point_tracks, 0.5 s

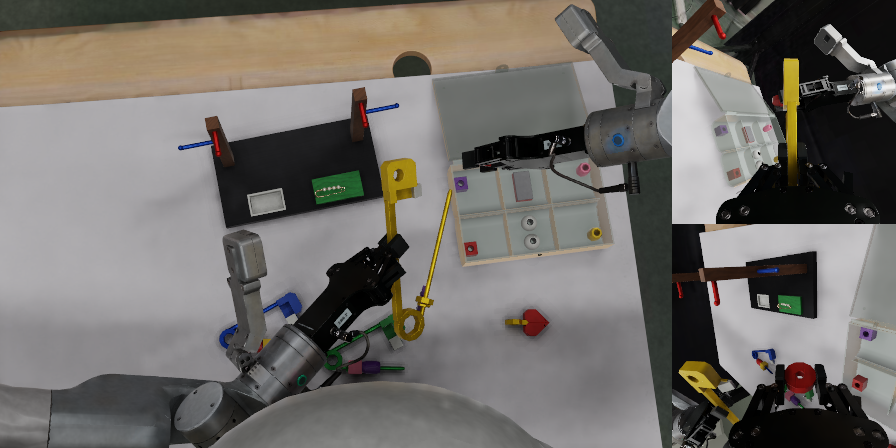R 163 -69 1049, -74 11 66, 67 6 74, 27. L 59 23 998, 65 -70 29, 52 13 -84, 8. Camera 1190, 0 -19 -98
0: (583.9, 142.1, 0.970)
1: (472.0, 158.3, 1.032)
2: (495.9, 162.9, 1.066)
10: (316.4, 330.4, 0.963)
11: (399.9, 248.4, 0.987)
12: (384.7, 244.3, 1.010)

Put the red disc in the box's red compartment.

0: (584.5, 172.6, 0.988)
1: (489.0, 192.6, 1.071)
2: (500.6, 193.4, 1.084)
10: (316.2, 330.3, 0.964)
11: (397.5, 247.7, 0.990)
12: (386.6, 244.8, 1.007)
